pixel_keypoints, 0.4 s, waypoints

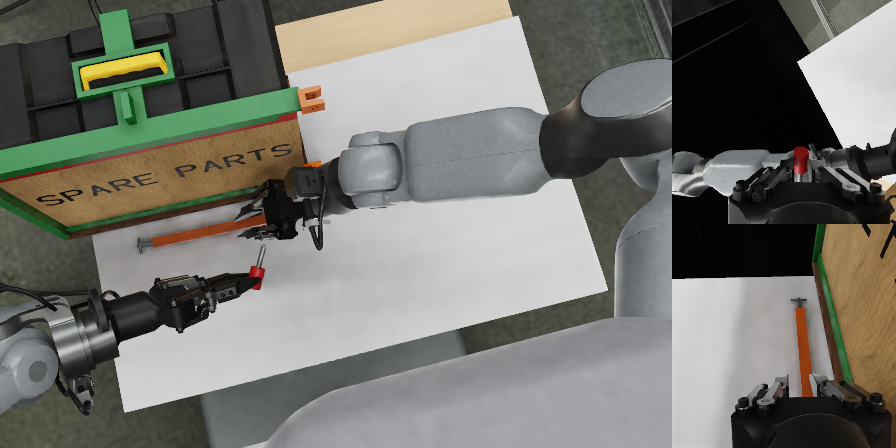R -151 5 1177, -66 26 70, -21 -96 16, 26. L -105 68 911, 89 -26 38, -44 -21 87, 16. Camera 1197, 0 -21 -98

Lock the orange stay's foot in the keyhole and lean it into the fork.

R438471531398526529391481529 L320626500412580492418586508
